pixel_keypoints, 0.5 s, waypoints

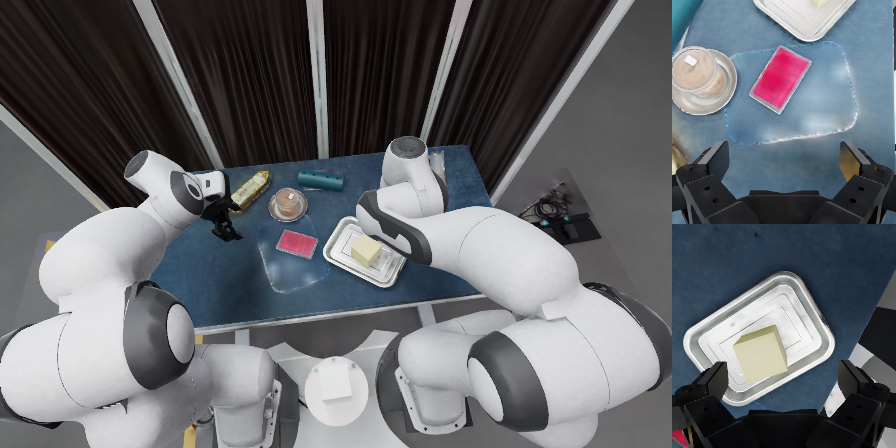R 152 2 1007, 3 47 88, 51 75 -42, 85. L -270 -4 1019, 41 36 84, 21 85 -47, 85. Camera 1110, -2 -49 -87

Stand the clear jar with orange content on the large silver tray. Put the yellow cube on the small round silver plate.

R534494611518509593545539605 L383468673423492643415453636
